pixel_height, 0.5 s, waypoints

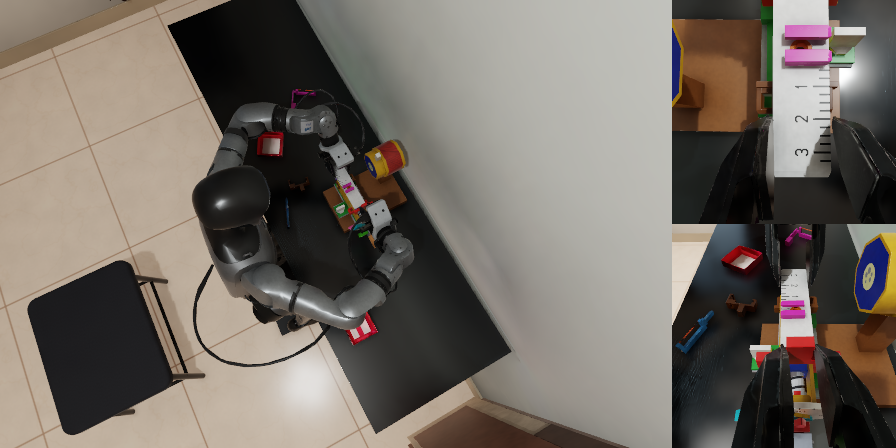R 75 1065 349, -42 46 78, 88 0 48, 15. L 11 1120 475, 27 83 -49, -88 1 -48, 35. Camera 1257, 0 96 28, 100 0 0

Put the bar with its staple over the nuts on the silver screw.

R366208192500500500485 L341173128498500501465
